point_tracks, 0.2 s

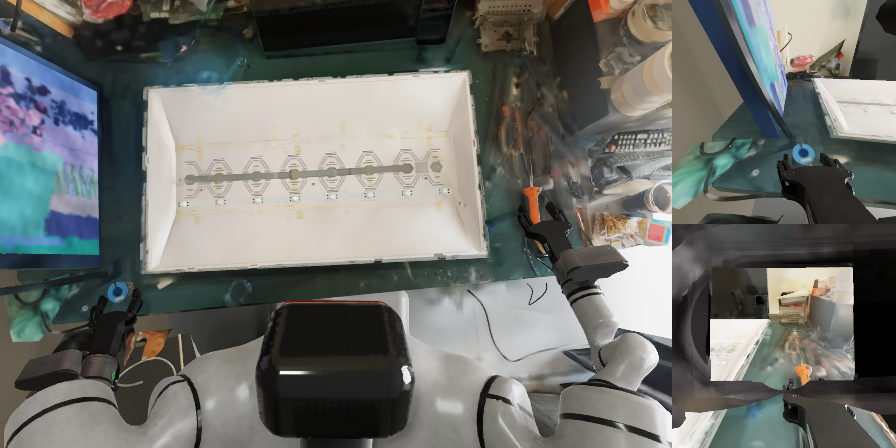R 439 -30 824, -8 -77 63, 100 -10 0, 53. L -463 161 806, -16 -69 71, 98 -21 2, 66. Camera 850, -1 -12 -99
0: (562.3, 255.7, 0.748)
1: (520.5, 211.9, 0.824)
2: (553.9, 208.6, 0.824)
10: (103.8, 351.3, 0.722)
11: (139.0, 295.0, 0.807)
12: (99.4, 303.4, 0.806)

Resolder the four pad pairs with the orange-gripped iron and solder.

0: (561.5, 252.3, 0.752)
1: (520.1, 209.1, 0.828)
2: (553.3, 205.7, 0.828)
10: (104.0, 347.9, 0.726)
11: (139.1, 292.3, 0.811)
12: (99.5, 300.6, 0.810)
